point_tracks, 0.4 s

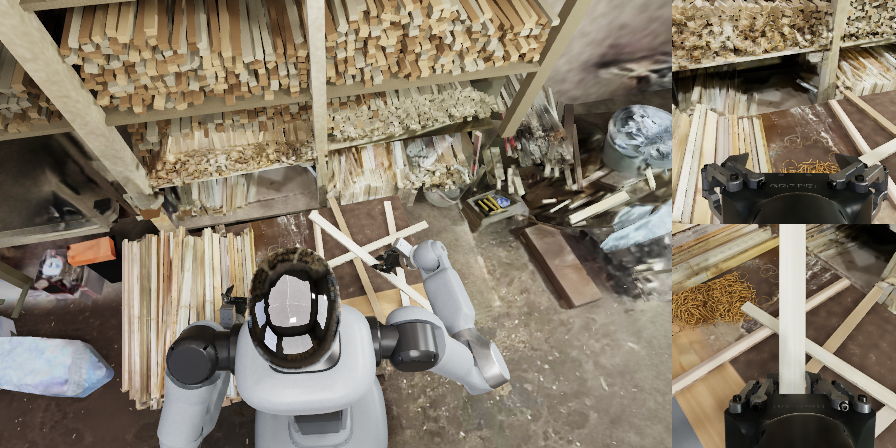R 141 144 1479, -51 15 85, 48 -77 42, 30. L -306 215 1394, 6 -47 88, 100 6 -3, 102. Camera 1597, 0 -48 -88
0: (394.3, 260.6, 1.377)
1: (370.9, 268.3, 1.469)
2: (376.9, 257.3, 1.490)
10: (239.2, 307.8, 1.288)
11: (265.8, 286.6, 1.392)
12: (231.4, 284.2, 1.396)

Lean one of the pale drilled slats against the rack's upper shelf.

0: (393.6, 246.1, 1.355)
1: (368.8, 242.4, 1.449)
2: (375.4, 236.3, 1.461)
